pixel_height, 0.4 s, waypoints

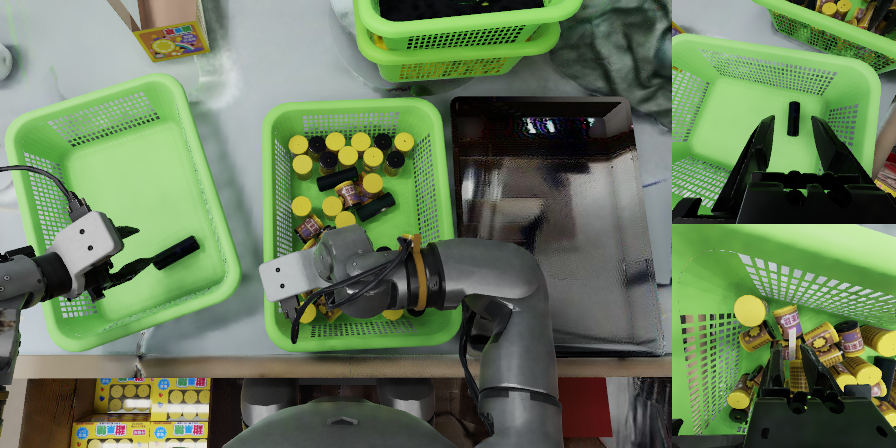R -9 658 63, -13 99 -5, -27 1 96, 20. L -250 591 94, 51 76 41, 55 7 -83, 39. Camera 708, 1 98 21, 100 -1 0

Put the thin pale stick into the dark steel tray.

R325276041501499499495 L139247118500500500499
